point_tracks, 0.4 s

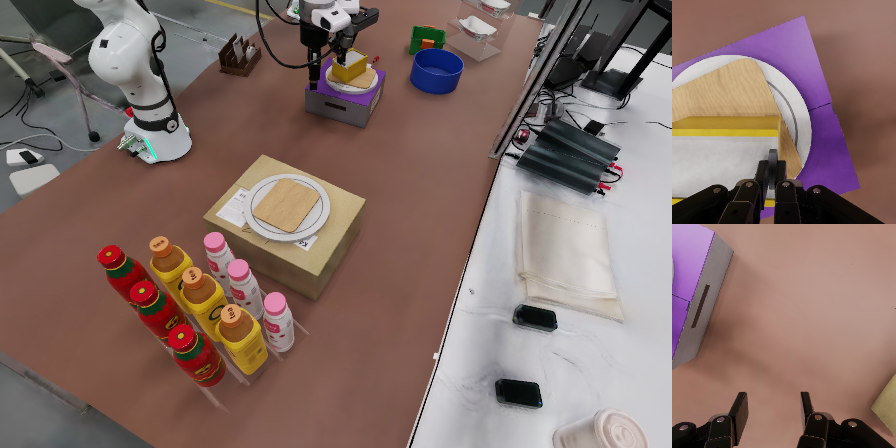R -66 -411 1041, -7 59 81, 8 81 -58, 48. L 18 -558 1222, -5 59 80, -65 59 -48, 6. Camera 841, 6 -59 -80
0: (313.5, 39.6, 0.944)
1: (312.5, 74.6, 1.061)
2: (313.4, 88.2, 1.021)
10: (343.7, 21.7, 1.125)
11: (338.7, 60.2, 1.215)
12: (343.7, 57.3, 1.228)

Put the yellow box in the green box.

0: (313.7, 39.5, 0.944)
1: (312.6, 74.5, 1.060)
2: (313.5, 88.1, 1.021)
10: (344.6, 18.8, 1.117)
11: (340.0, 57.5, 1.209)
12: (343.9, 55.2, 1.219)
